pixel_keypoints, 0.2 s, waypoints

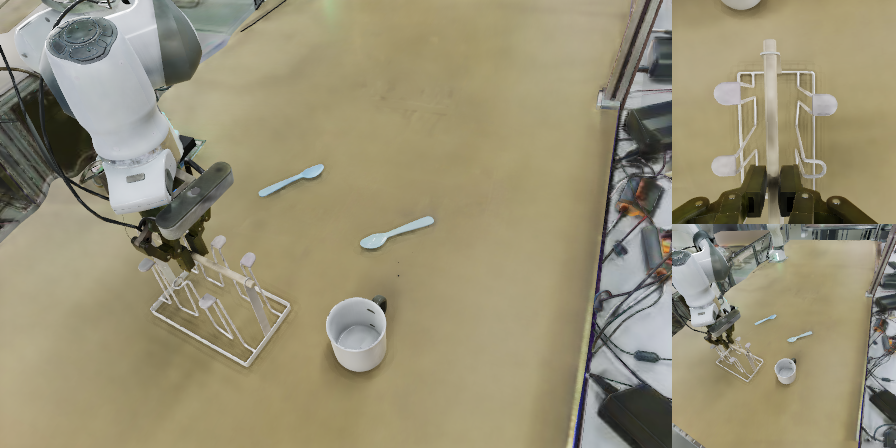R -225 48 750, 8 65 75, -51 67 -53, 11. Camera 750, -12 -65 -75

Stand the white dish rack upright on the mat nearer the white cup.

R332474496365544492357559500
